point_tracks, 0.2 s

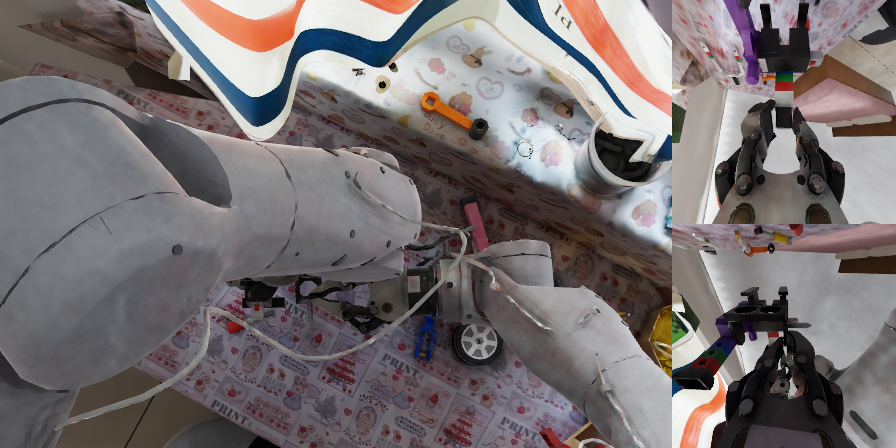R -25 89 893, -99 6 11, 3 97 -24, 4. L -109 44 814, -51 20 84, 1 97 -23, 22. Camera 1030, 0 -23 -97
0: (414.9, 292.8, 0.879)
1: (315.3, 288.1, 0.895)
2: (315.8, 307.5, 0.890)
10: (287.0, 244.8, 0.713)
11: (237.4, 282.5, 0.809)
12: (238.3, 245.3, 0.819)

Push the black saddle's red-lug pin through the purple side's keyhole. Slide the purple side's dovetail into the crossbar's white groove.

0: (414.9, 292.8, 0.880)
1: (315.4, 289.6, 0.895)
2: (315.8, 306.0, 0.891)
10: (286.7, 244.6, 0.714)
11: (237.6, 272.8, 0.812)
12: (238.0, 254.9, 0.816)
